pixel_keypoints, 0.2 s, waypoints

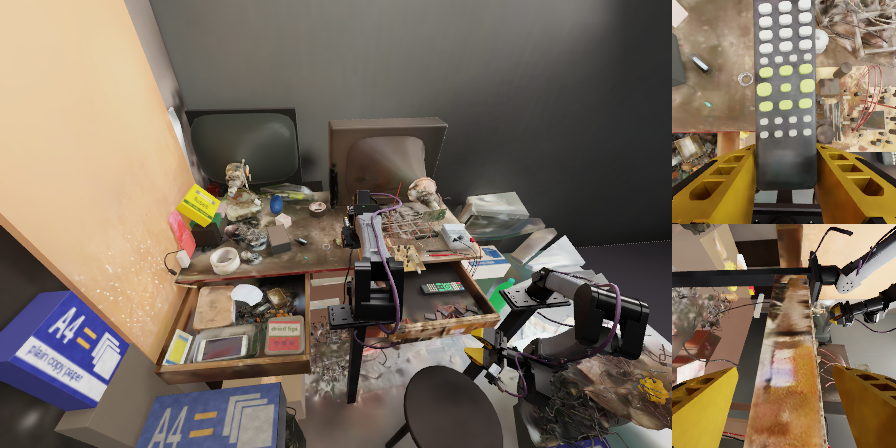R 445 392 808, -88 -21 42, -9 -81 -59, 93. L 67 68 881, -8 38 92, 99 -5 11, 46. Camera 729, 0 -79 -62

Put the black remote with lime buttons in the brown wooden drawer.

R677701500 L530520482535539476520538489
